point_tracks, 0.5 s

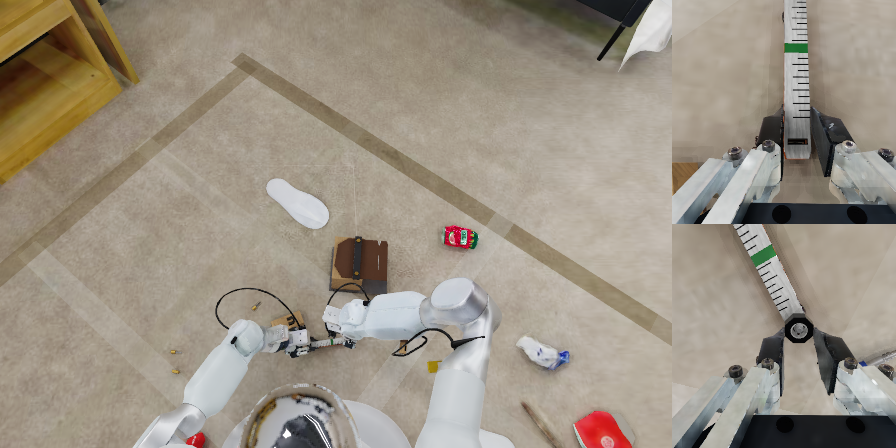R 47 370 1464, -3 40 91, 33 -86 39, 21. L -63 396 1488, 65 25 71, 12 90 -43, 20. Camera 1531, 2 -43 -90
0: (352.9, 331.5, 1.354)
1: (348.6, 344.6, 1.456)
2: (352.6, 332.3, 1.472)
10: (290.4, 342.2, 1.402)
11: (317.5, 350.8, 1.479)
12: (316.3, 338.5, 1.496)

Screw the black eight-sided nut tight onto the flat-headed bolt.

0: (353.2, 332.2, 1.357)
1: (350.0, 342.0, 1.463)
2: (351.9, 336.1, 1.471)
10: (290.5, 342.2, 1.402)
11: (317.6, 350.1, 1.480)
12: (316.5, 339.3, 1.495)
